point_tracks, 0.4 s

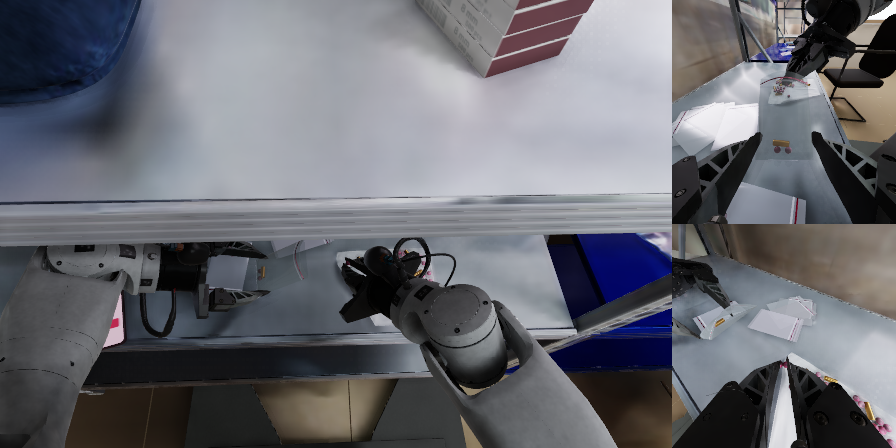R 19 68 660, -50 -23 83, 77 -56 31, 13. L -123 82 661, 87 11 48, 15 87 -47, 67. Camera 668, 3 -47 -88
0: (391.8, 290.8, 0.560)
1: (340.0, 270.1, 0.655)
2: (354.9, 258.5, 0.665)
10: (187.5, 268.7, 0.603)
11: (264.2, 297.4, 0.640)
12: (261.1, 249.5, 0.681)

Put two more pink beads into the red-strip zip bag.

0: (396.3, 273.4, 0.551)
1: (333.9, 264.0, 0.634)
2: (343.7, 250.2, 0.645)
10: (187.6, 268.8, 0.603)
11: (264.0, 293.6, 0.644)
12: (261.4, 253.0, 0.678)
